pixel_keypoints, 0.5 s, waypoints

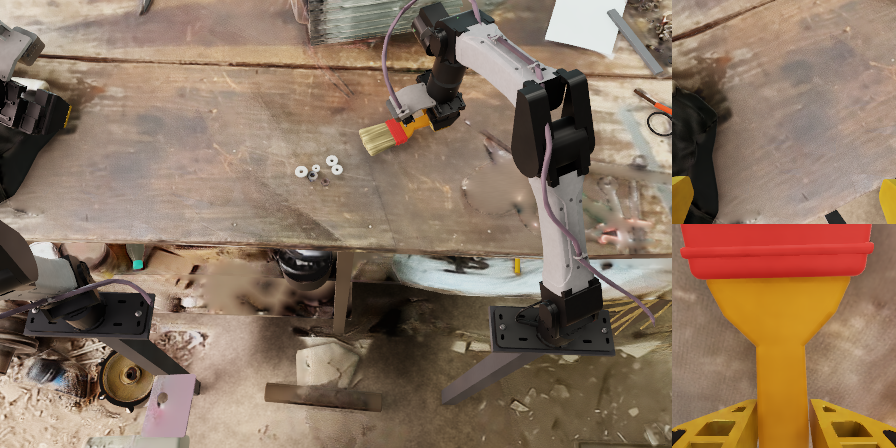R 188 -210 1158, -6 40 91, -40 -85 35, 24. L -461 -191 902, 25 -9 96, 89 40 -20, 94. Camera 1011, 2 -40 -92

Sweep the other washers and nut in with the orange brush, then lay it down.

R606302525597363525593352519 L140300500232336499172294500
